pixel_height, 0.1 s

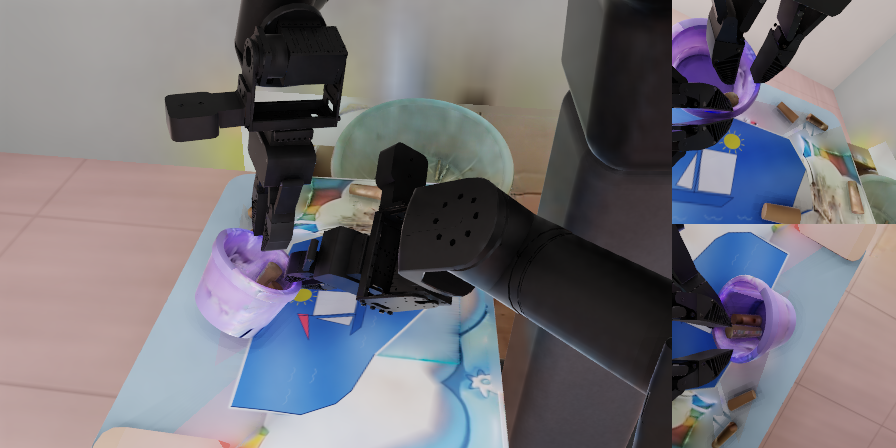R -79 477 643, -16 99 4, -35 -9 93, 27. L -44 524 626, -57 60 57, 79 58 18, 7. Camera 587, 0 58 81, 100 0 0

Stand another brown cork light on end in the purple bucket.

R271211115487487513505 L298274062500500500493
